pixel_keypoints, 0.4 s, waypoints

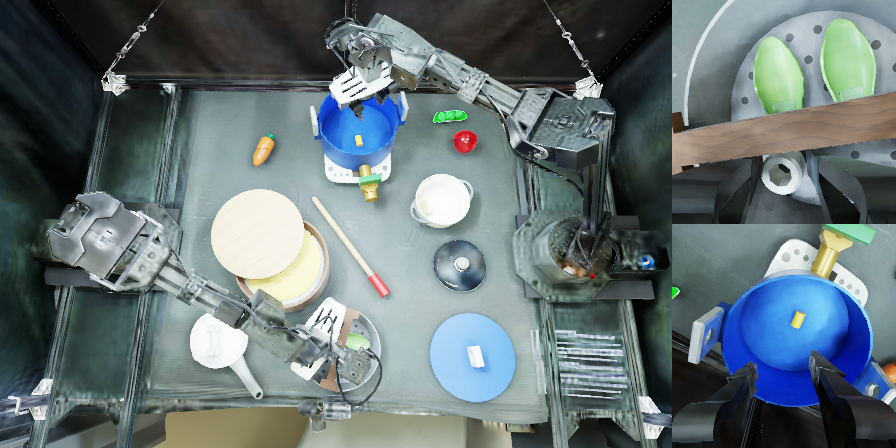R 68 -236 862, 1 23 97, -86 50 -11, 43. L -11 223 877, 29 17 94, -47 88 -1, 29. Camera 924, 0 -29 -96

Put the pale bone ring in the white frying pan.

R535291492546332492513343496 L472666495488665497493652497
